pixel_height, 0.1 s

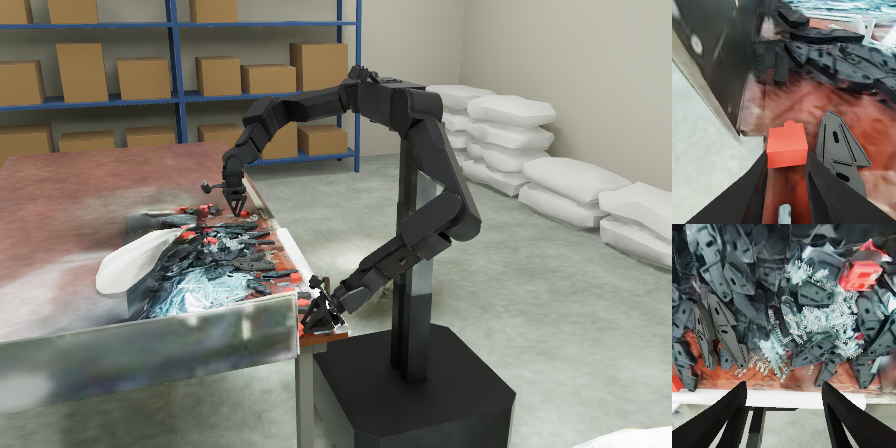R -334 634 1859, 1 100 -1, -31 1 95, 58. L -78 770 1338, -81 53 -25, -29 0 96, 29. Base. Camera 796, 0 34 94, 100 0 0

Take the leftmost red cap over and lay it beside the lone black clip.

R236211162500500500502 L306326026500500500495 B500500500
